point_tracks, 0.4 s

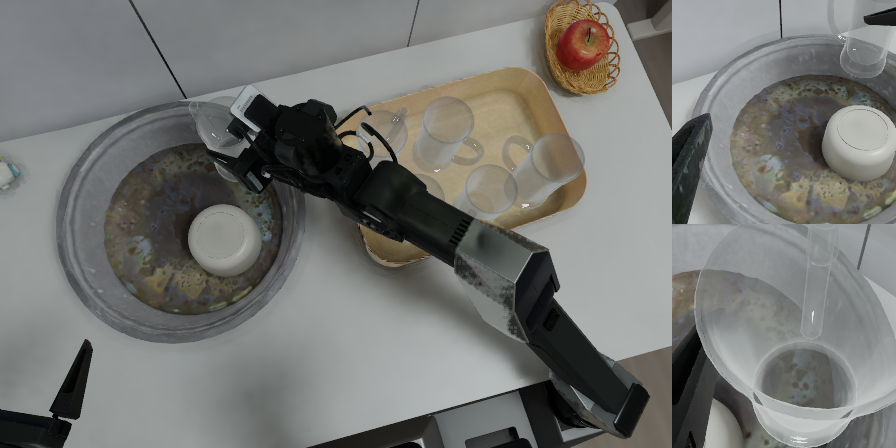R -141 -122 705, -80 -37 48, 52 -82 24, 70. L -288 115 508, 15 -84 52, 99 15 -4, 91. Camera 839, 0 -25 -97
0: (298.4, 159.8, 0.648)
1: (209.9, 158.3, 0.695)
2: (248.7, 106.1, 0.716)
10: (-28.9, 481.6, 0.446)
11: (91.3, 354.0, 0.506)
12: (-20.7, 335.2, 0.510)

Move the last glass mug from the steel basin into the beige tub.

0: (399.9, 102.2, 0.584)
1: (304.0, 97.1, 0.638)
2: (322.9, 64.3, 0.647)
10: (-28.9, 481.2, 0.446)
11: (91.5, 353.8, 0.506)
12: (-20.8, 334.9, 0.511)
